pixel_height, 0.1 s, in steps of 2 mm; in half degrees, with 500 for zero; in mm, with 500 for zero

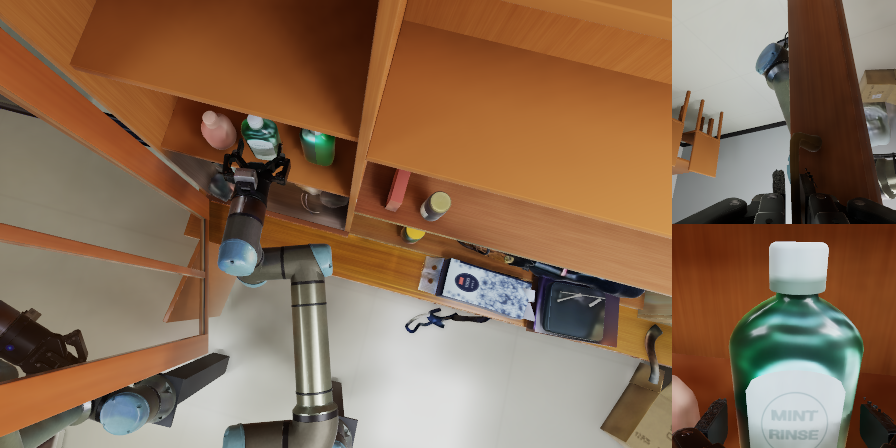R -171 935 367, 8 33 94, 100 0 -8, 87. L -478 856 -147, 63 53 -57, 67 0 74, 12. Camera 1919, 0 98 18, 100 0 0

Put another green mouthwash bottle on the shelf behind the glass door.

R260153496500500500501 L088379531500500500499
